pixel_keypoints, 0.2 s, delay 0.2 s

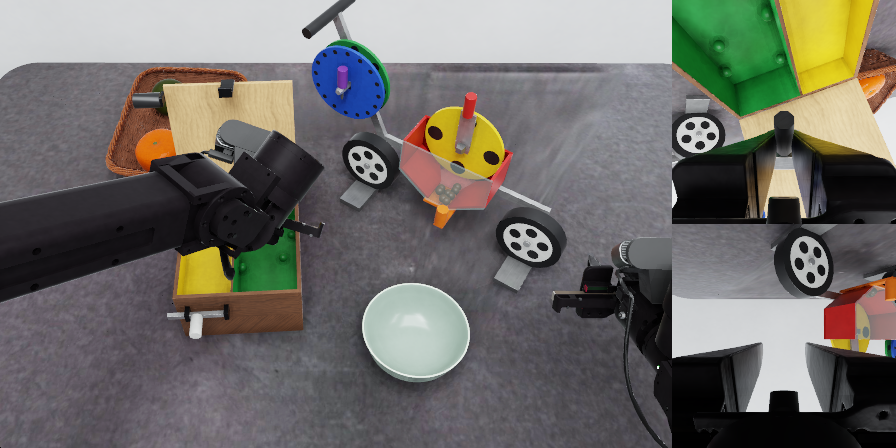R 313 47 711, -1 -44 90, -100 -1 -1, 35. L -108 -20 769, -12 -10 99, -95 -29 -14, 12. Camera 753, 1 -63 -78

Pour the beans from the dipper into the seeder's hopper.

R819651500796560500744560500 L354501538363504536379504531
